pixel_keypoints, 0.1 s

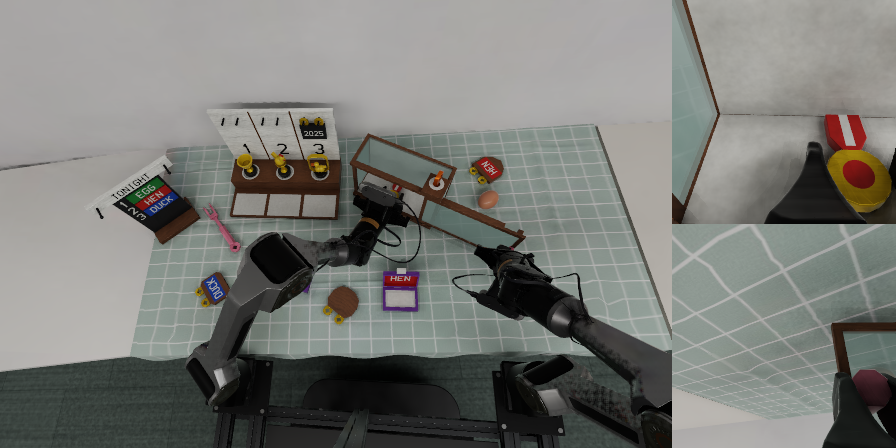R 369 72 766, 35 -14 92, -87 -42 27, 20. L 144 -75 916, 48 -60 64, 87 41 -27, 41. Camera 850, -9 -40 -91

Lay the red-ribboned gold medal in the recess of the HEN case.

R677572500675553504665547497 L537497503567462502545449502
